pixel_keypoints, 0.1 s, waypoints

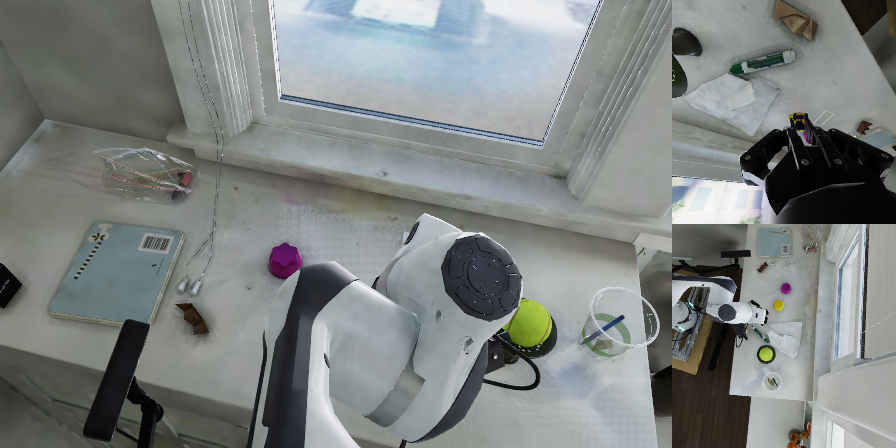R 54 118 744, -18 23 96, -92 30 -24, 23. Camera 761, 1 -60 -80

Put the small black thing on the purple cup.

R543581520530594514517599522
